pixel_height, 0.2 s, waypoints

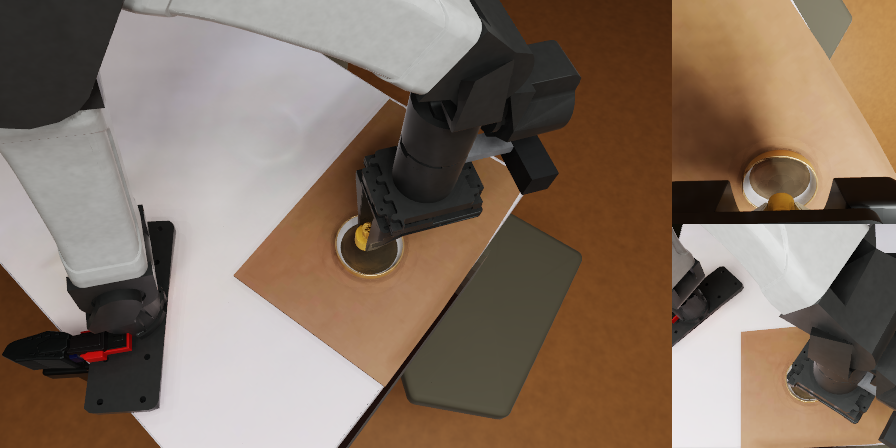R 36 492 241, -3 100 -1, 28 0 -96, 21. Camera 536, 0 89 45, 100 -1 0

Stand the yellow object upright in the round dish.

R369231047500501499479
